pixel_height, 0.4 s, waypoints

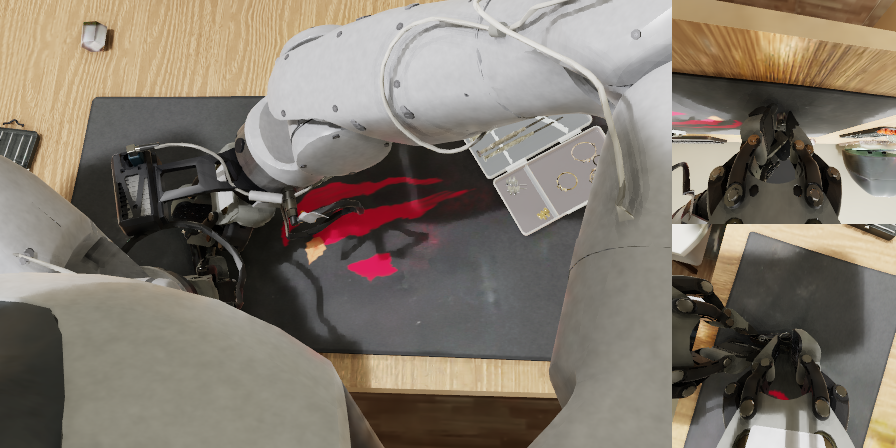R -278 821 332, -68 72 -13, -20 -1 98, 15. L -273 832 277, -2 91 42, -100 0 -5, 10. Camera 849, -16 92 37, 99 17 0

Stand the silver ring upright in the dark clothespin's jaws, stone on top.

R200232024500500500494 L202288017500500500495
